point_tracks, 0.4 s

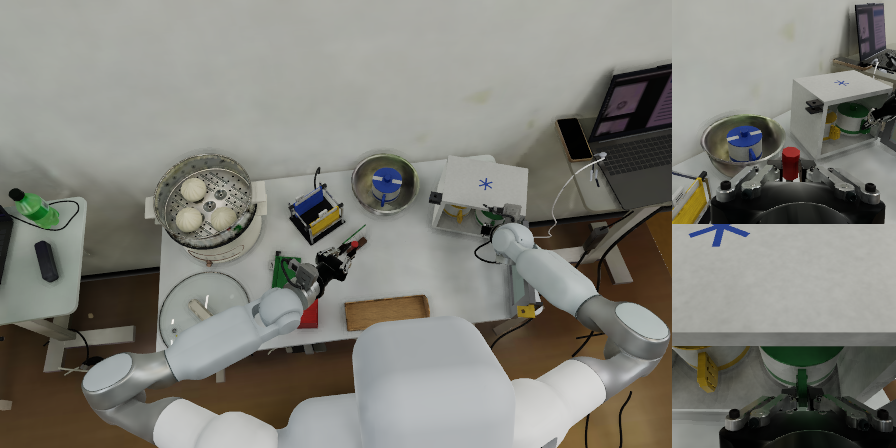R 495 13 1460, 16 -12 98, 97 18 -14, 11. L 48 59 1217, 57 -46 68, 78 55 -29, 18. Camera 1409, -2 -43 -90
0: (498.4, 233.3, 1.342)
1: (486.4, 227.1, 1.462)
2: (496.3, 228.9, 1.458)
10: (327.7, 270.2, 1.135)
11: (359.9, 250.3, 1.211)
12: (348.4, 242.2, 1.222)

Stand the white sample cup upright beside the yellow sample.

0: (497.2, 227.4, 1.358)
1: (487.0, 221.7, 1.477)
2: (493.3, 222.9, 1.474)
10: (327.8, 270.2, 1.135)
11: (357.2, 248.4, 1.214)
12: (351.2, 244.2, 1.220)
